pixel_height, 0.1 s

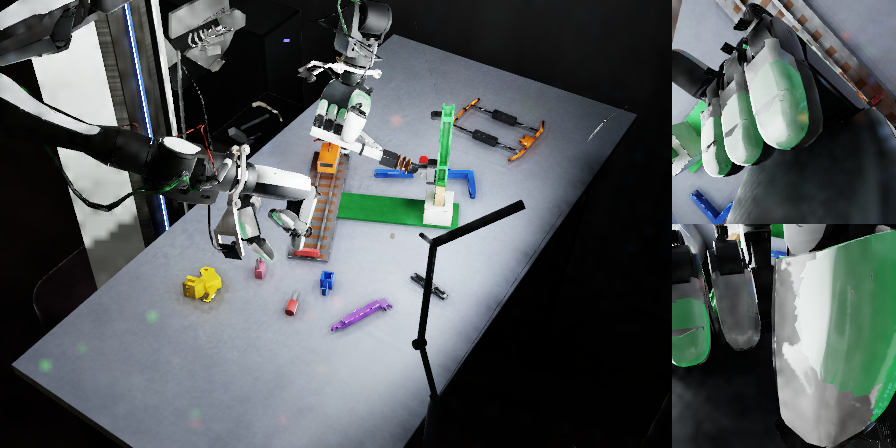R -86 909 873, 0 100 1, -89 1 -45, 32, tips 34 101 73, 35 44 78, 22 75 8, 38 73 -4, 53 71 -16. L 20 890 1119, 27 18 -95, -30 95 9, 11, tips 28 -91 76, 26 -53 78, 19 -74 16, 36 -73 4, 52 -73 -7. Camera 1044, 0 70 71, 100 0 0

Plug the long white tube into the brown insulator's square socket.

R283249134500500500505t500499500i500501500 L352144154500501501489t500500500
